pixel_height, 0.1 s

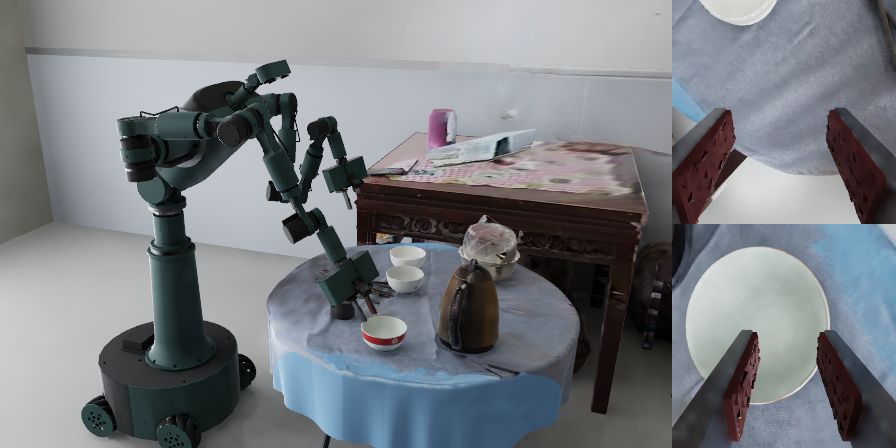R 81 772 1446, 45 88 -15, -73 27 -63, 27. L 64 669 2036, 30 94 -13, -75 16 -64, 42. Camera 880, 0 34 94, 100 0 0

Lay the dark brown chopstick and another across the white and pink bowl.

R367295149499497502500 L355203211500500500499
